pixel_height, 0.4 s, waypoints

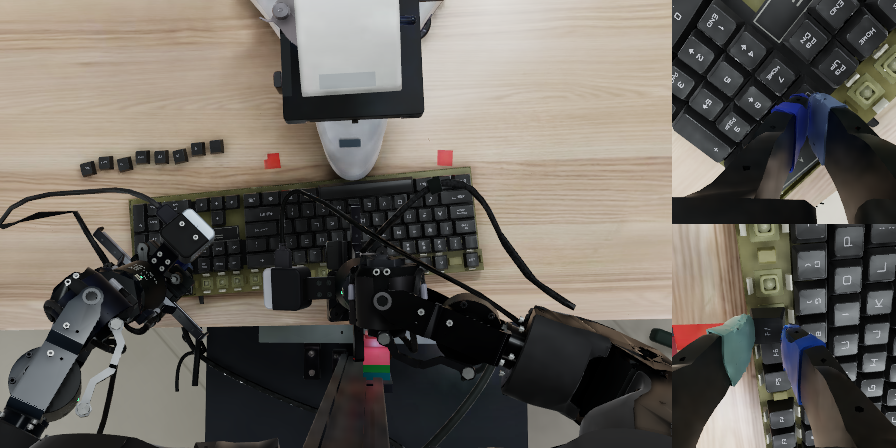R -28 804 -4, -25 96 9, -2 -10 99, 15. L -218 814 4, 19 96 20, 71 1 -71, 0. Camera 853, -4 100 7, 100 4 0

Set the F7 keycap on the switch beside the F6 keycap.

R338273048497497499495 L183268040
